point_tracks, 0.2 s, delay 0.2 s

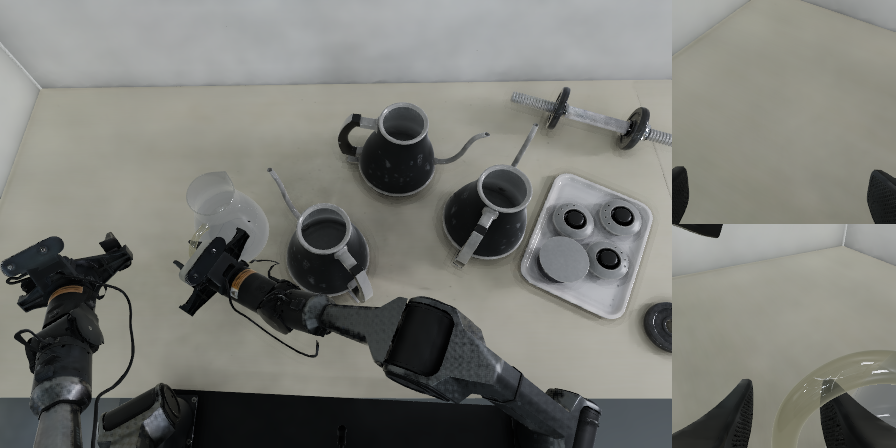R -260 57 814, -81 -31 50, 51 -79 33, 37. L -413 50 744, -37 -43 82, 88 -45 16, 98. Camera 869, -3 -40 -92
0: (236.3, 281.2, 0.754)
1: (178.9, 269.2, 0.804)
2: (198.7, 243.0, 0.823)
10: (73.9, 296.4, 0.645)
11: (115.8, 238.4, 0.753)
12: (45.4, 272.3, 0.734)

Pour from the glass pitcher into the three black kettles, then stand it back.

0: (236.3, 281.9, 0.754)
1: (185.7, 261.4, 0.811)
2: (192.7, 252.2, 0.818)
10: (73.8, 296.4, 0.645)
11: (116.0, 238.2, 0.753)
12: (45.1, 272.3, 0.734)
